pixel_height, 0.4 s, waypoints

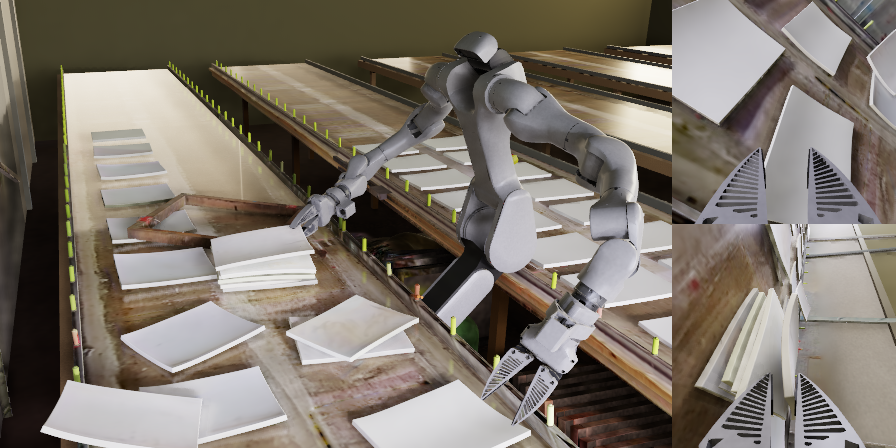R -123 774 2056, -54 20 -82, -12 -98 -16, 31. L 303 764 1124, -56 82 -11, -71 -40 58, 60. Camera 875, 0 34 94, 100 0 0

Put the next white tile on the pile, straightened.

R298231102517499490501 L502406111500500500501
